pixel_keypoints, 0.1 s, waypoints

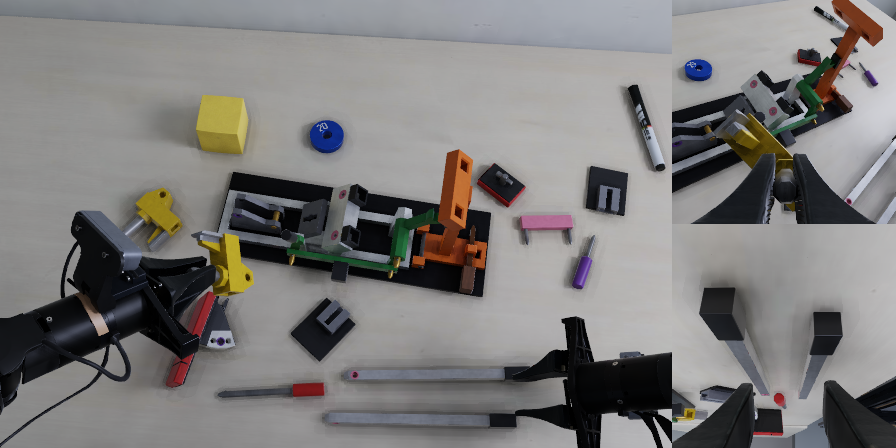R 230 205 883, -70 25 67, -2 93 -37, 37. L -144 52 765, 70 -31 64, 69 51 -51, 11. Camera 951, 0 -41 -91

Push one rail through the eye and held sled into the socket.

R790762506691744506697822501 L256641501366580505354564497
